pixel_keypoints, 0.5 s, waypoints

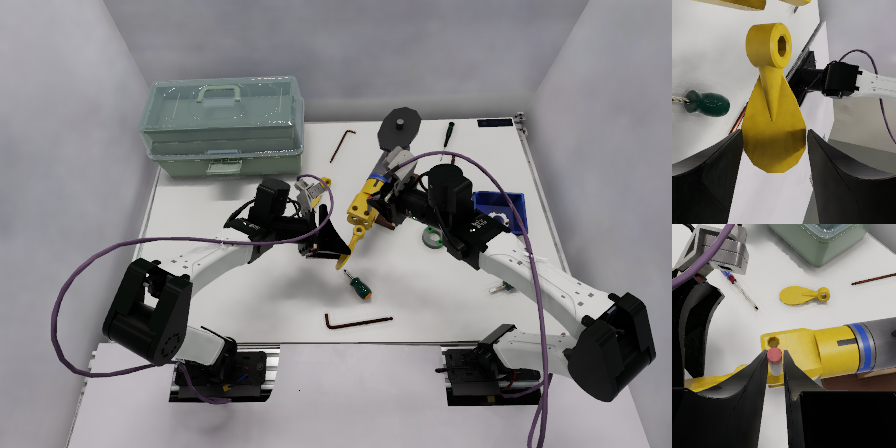R 78 -54 839, -76 -36 54, 60 -70 38, 11. L 11 61 878, 92 12 38, 39 -24 -89, 51. Camera 946, -2 -50 -87

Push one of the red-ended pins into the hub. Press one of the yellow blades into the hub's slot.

R583492501532465500537455494 L453533500508540521503543480
